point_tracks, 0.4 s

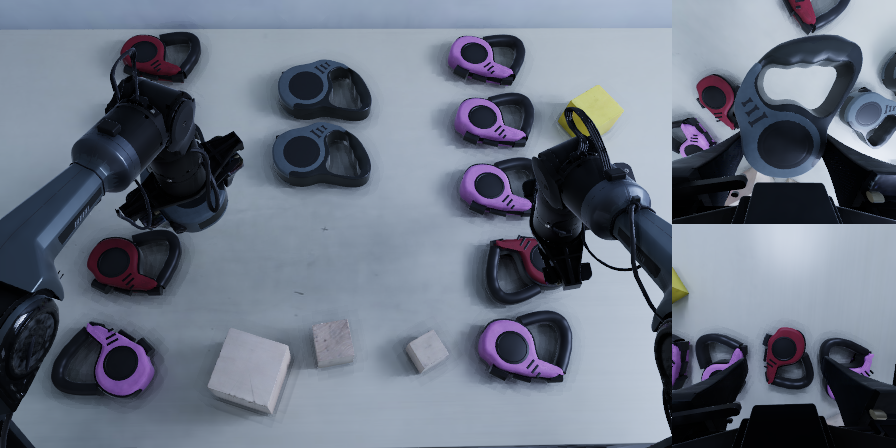R 292 25 822, 24 37 90, 8 91 -40, 99. L -187 -35 801, -4 34 94, 77 -59 25, 89. Camera 851, 2 -40 -92
0: (562.0, 207.8, 0.715)
1: (544.0, 203.1, 0.846)
2: (563.6, 285.0, 0.799)
10: (174.4, 156.7, 0.689)
11: (227.4, 173.6, 0.815)
12: (158.2, 221.7, 0.788)

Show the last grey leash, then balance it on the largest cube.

0: (562.0, 207.7, 0.715)
1: (543.9, 202.7, 0.846)
2: (563.7, 285.4, 0.799)
10: (200.9, 197.8, 0.625)
11: (253.1, 235.5, 0.736)
12: (197.7, 228.4, 0.741)
